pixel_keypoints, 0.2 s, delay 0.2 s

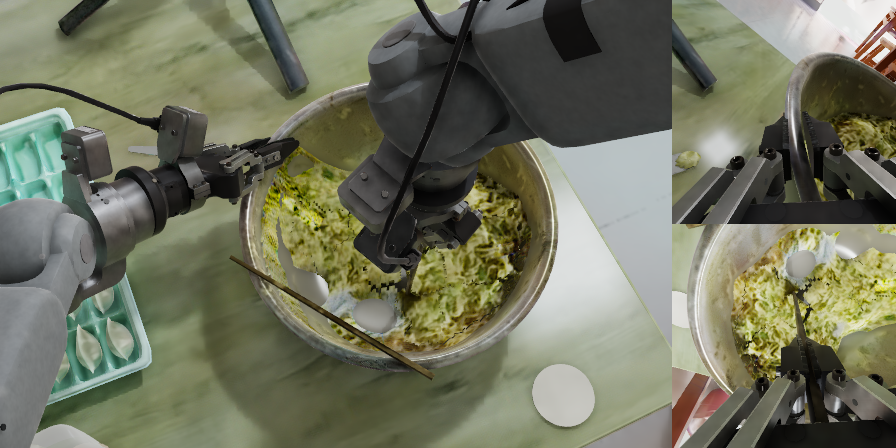R 84 13 968, 5 31 95, -75 -61 24, 6. L -52 -83 1084, 72 -34 60, 69 23 -69, 11. Camera 1065, 0 -41 -91

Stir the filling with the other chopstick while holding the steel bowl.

R605433512610506512594486511 L359436500456385504444380497
